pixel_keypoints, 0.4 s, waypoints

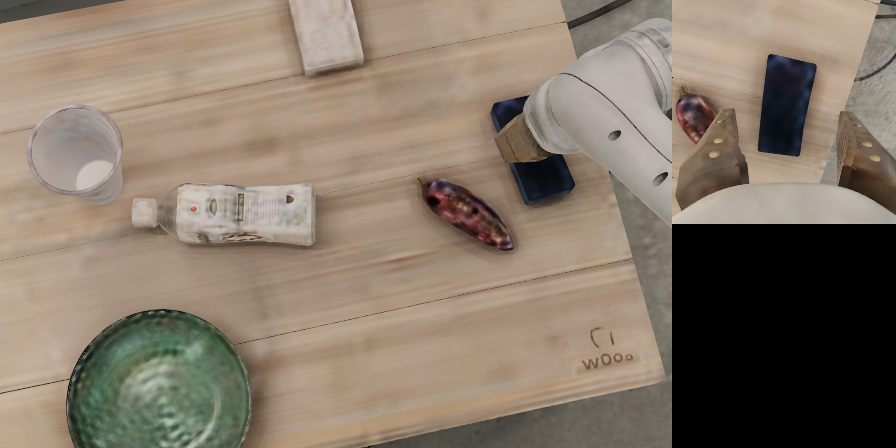R 233 -105 1215, -8 3 100, 90 -43 8, 92. Camera 1242, 0 -25 -97

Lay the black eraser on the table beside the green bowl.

R725362548654398544739360542
